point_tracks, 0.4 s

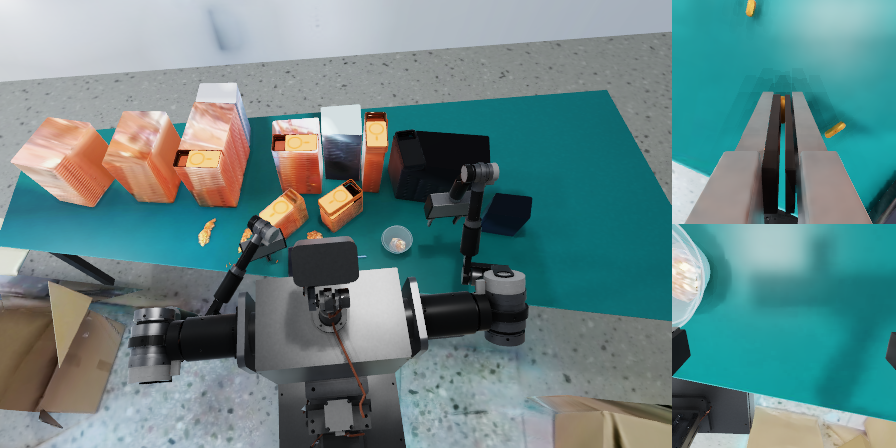R 367 -5 1340, 0 46 89, 100 -9 4, 82. L -257 132 1485, 0 47 88, 91 -36 19, 1. Camera 1401, -2 -46 -89
0: (451.0, 204.9, 1.234)
1: (427.5, 223.7, 1.338)
2: (456.4, 221.1, 1.342)
10: (263.7, 245.5, 1.379)
11: (271.5, 257.4, 1.487)
12: (266.3, 259.6, 1.483)

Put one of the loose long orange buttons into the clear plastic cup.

0: (450.4, 205.5, 1.233)
1: (427.0, 224.4, 1.338)
2: (455.9, 221.8, 1.342)
10: (263.4, 244.8, 1.372)
11: (271.5, 256.8, 1.480)
12: (266.6, 258.8, 1.477)
